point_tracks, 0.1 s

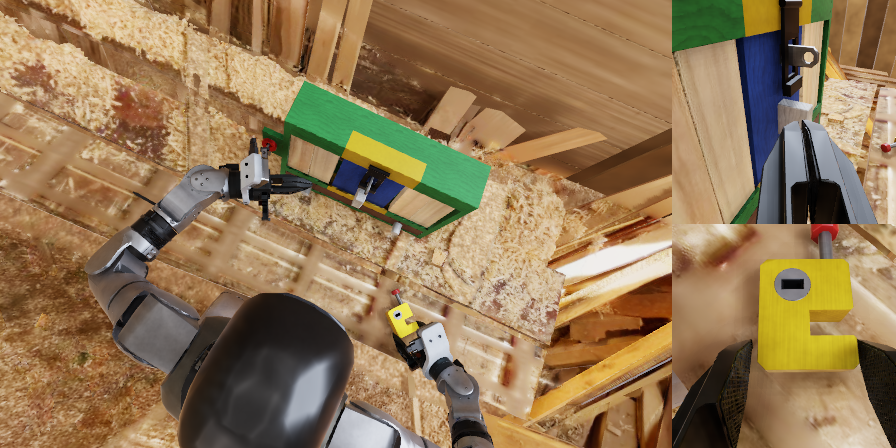R 152 228 846, -42 -44 79, 89 -34 29, 55. L -53 -70 701, 98 -2 18, 6 97 -22, 0. Camera 857, 16 -23 -96
0: (442.7, 372.4, 0.751)
1: (391.9, 338.6, 0.836)
2: (421.8, 323.7, 0.857)
10: (236.1, 184.9, 0.680)
11: (306.1, 190.0, 0.699)
12: (305.6, 179.2, 0.704)

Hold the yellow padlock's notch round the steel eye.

0: (441.3, 372.0, 0.753)
1: (398.8, 334.3, 0.843)
2: (412.2, 327.5, 0.853)
10: (226.7, 174.5, 0.673)
11: (297.8, 178.7, 0.692)
12: (297.1, 167.9, 0.697)
